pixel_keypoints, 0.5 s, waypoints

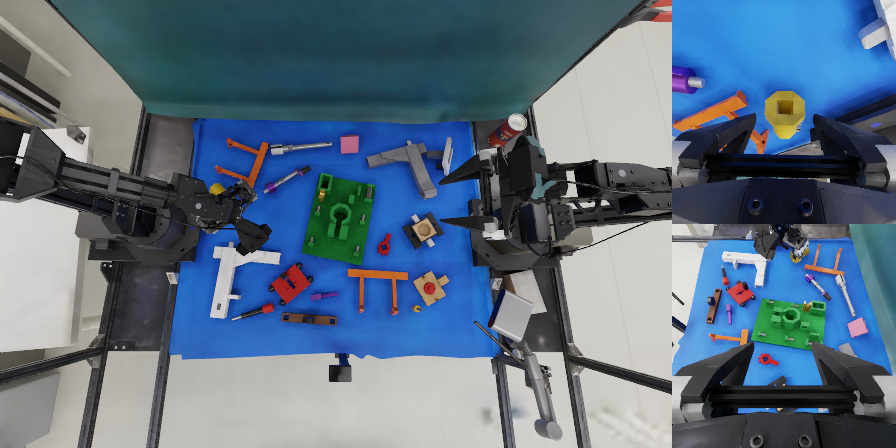R 204 -43 526, -82 8 57, 3 -98 19, 65. L -287 -48 768, -27 -10 96, -74 66 -14, 65. Camera 801, 2 -21 -98

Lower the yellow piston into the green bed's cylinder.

R686452500 L392474544383487537407457537
